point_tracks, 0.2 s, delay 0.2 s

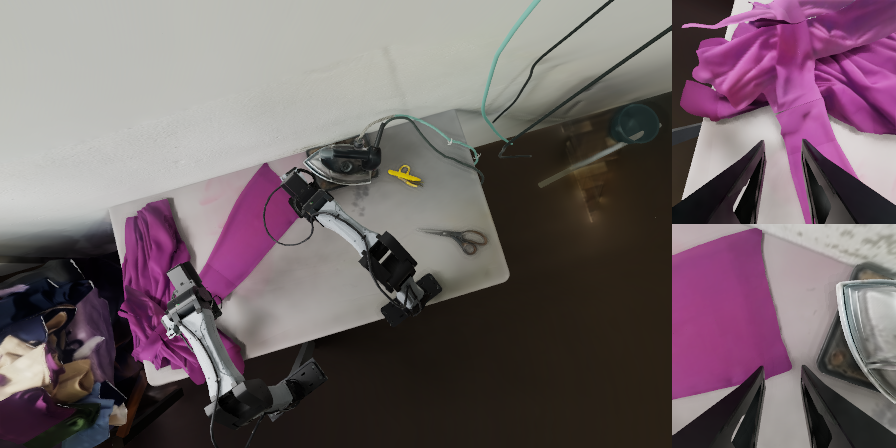R -102 -85 1196, -23 -17 96, 79 -61 9, 39. L -378 241 1071, -29 31 90, -59 -80 9, 40. Camera 1236, 0 -11 -99
0: (310.1, 201.4, 1.081)
1: (296.2, 202.7, 1.194)
2: (311.2, 191.4, 1.199)
10: (200.9, 304.0, 0.962)
11: (196.3, 300.5, 1.073)
12: (208.1, 317.9, 1.068)

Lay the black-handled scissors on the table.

0: (323.7, 217.2, 1.054)
1: (311.6, 210.5, 1.168)
2: (330.4, 205.7, 1.170)
10: (186.7, 330.7, 0.907)
11: (186.1, 317.5, 1.022)
12: (191.6, 339.5, 1.015)
